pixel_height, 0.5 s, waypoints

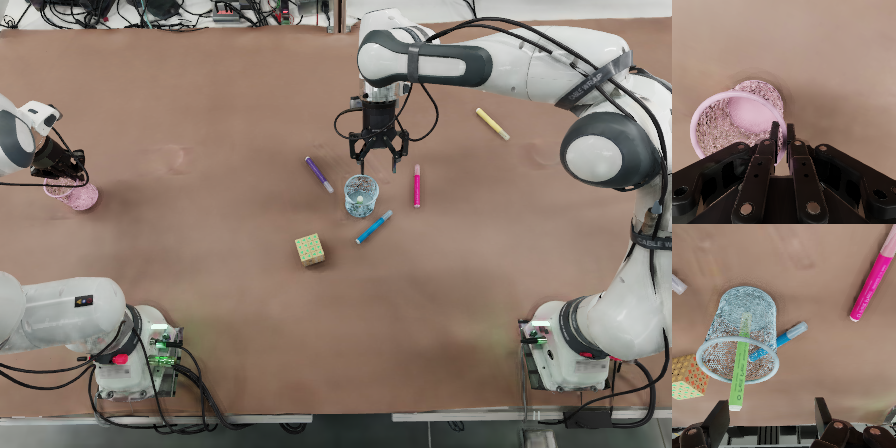R 100 879 464, 4 76 -65, 100 1 7, 71. L -680 927 476, 2 100 0, 93 -2 38, 7. Camera 1038, -1 94 35, 100 1 0

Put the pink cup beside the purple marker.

R446149122560473511514 L154157127499487502494
